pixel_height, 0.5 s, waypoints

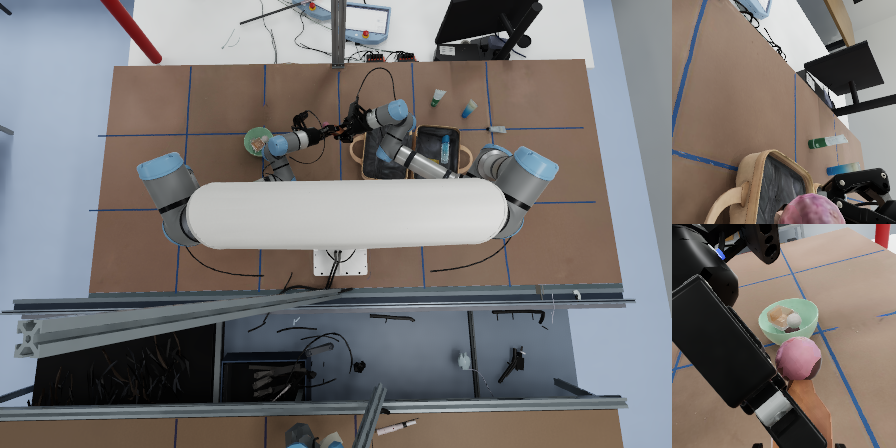R 6 1396 667, -76 65 3, 18 16 97, 50. L -6 1384 672, 74 50 45, 55 -84 3, 34. Camera 1620, 0 98 18, 100 0 0

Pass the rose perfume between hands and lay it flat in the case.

R338132225500500500450 L335131237500500500466
